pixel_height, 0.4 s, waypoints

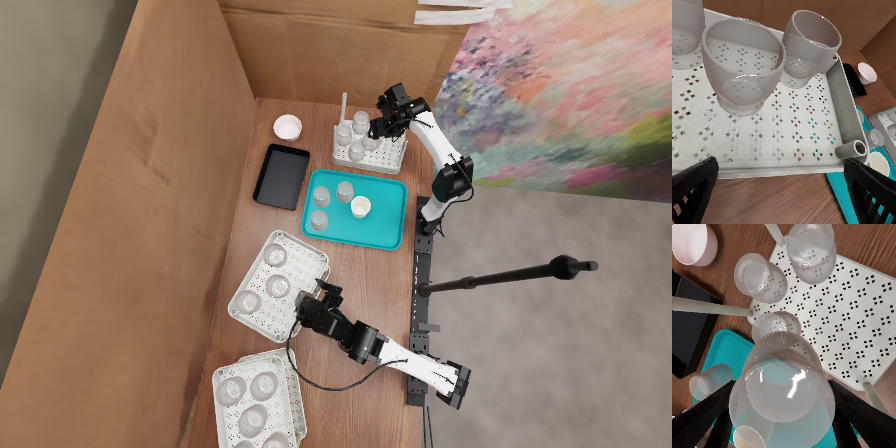R 155 1082 644, -38 91 18, 90 32 29, 60. L -69 989 62, -53 61 58, 49 -33 80, 90. Camera 1310, 0 96 27, 100 0 0

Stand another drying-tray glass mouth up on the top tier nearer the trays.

R369146266501499526481 L320290358519500488501
